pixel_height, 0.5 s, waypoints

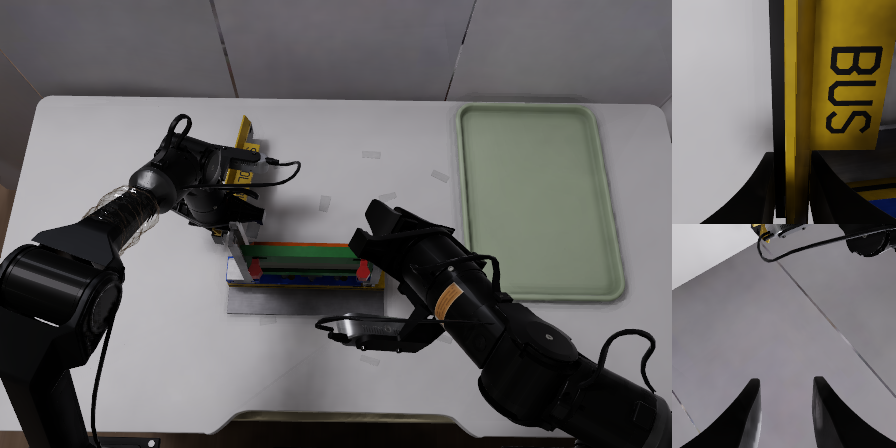R 57 557 230, -44 48 76, -79 -61 -7, 26. L -182 870 344, -1 100 -1, 99 0 -17, 16. Camera 929, 1 93 37, 100 -1 0

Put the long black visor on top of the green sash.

R385218372500501500501 L221207100501500499484
